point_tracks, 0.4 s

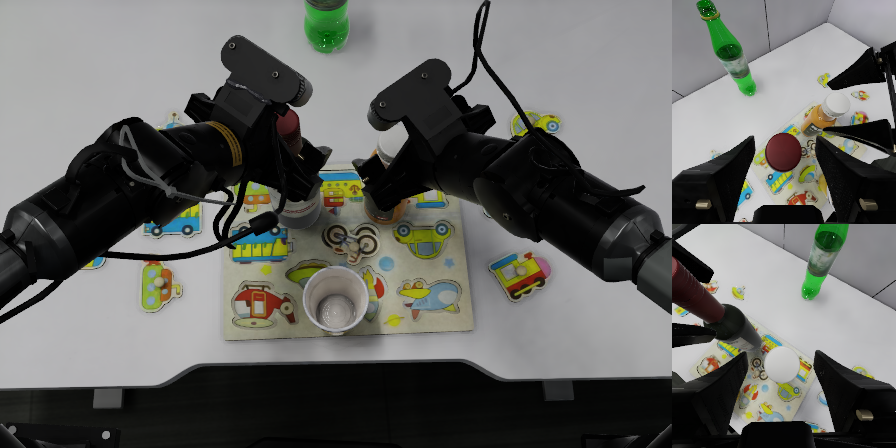R 60 -81 730, -39 -22 89, 79 -58 20, 79. L -46 -88 705, 41 -23 88, 78 58 -22, 72. Camera 853, 0 -32 -95
0: (457.8, 162.4, 0.623)
1: (356.9, 172.4, 0.721)
2: (431.0, 118.6, 0.740)
10: (222.8, 152.2, 0.599)
11: (326.1, 161.2, 0.695)
12: (254.4, 109.7, 0.715)

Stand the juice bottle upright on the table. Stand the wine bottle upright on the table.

0: (457.8, 162.3, 0.623)
1: (356.9, 172.1, 0.721)
2: (431.0, 118.8, 0.740)
10: (221.6, 155.7, 0.603)
11: (323.2, 164.4, 0.700)
12: (252.1, 113.0, 0.718)
